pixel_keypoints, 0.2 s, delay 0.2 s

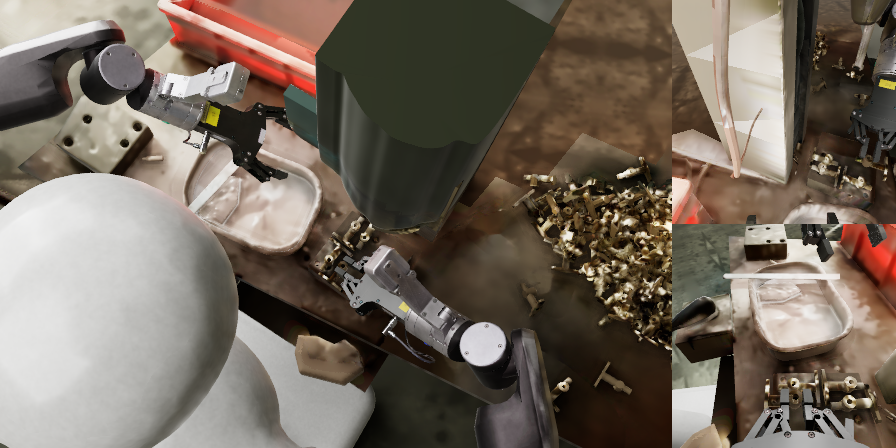R 18 66 1102, -68 -40 62, 62 -75 20, 13. L -75 -106 1080, 80 31 51, -21 95 -24, 68. Camera 1167, 0 -25 -97

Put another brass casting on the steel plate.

R571616509505567507513552505 L372340500440433500454344501
